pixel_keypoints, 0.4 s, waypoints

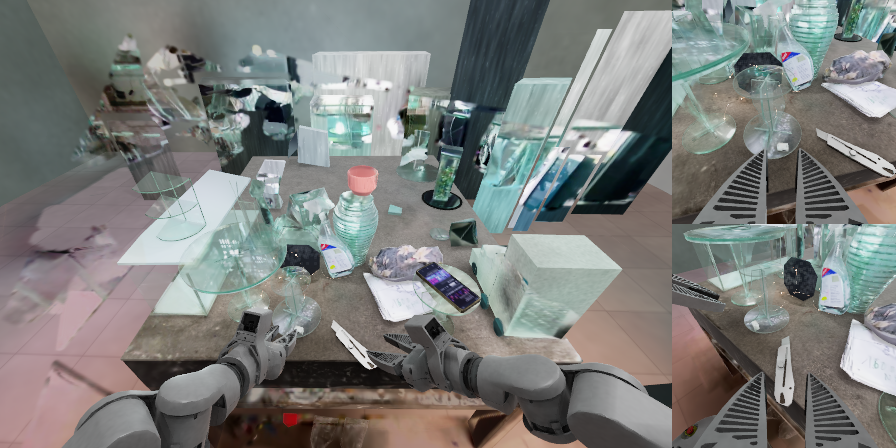R 106 292 644, -50 20 85, 75 -39 53, 53. L -125 265 661, 18 9 98, 97 13 -19, 38. Base. Camera 725, -1 -81 -59

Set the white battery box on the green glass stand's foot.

done
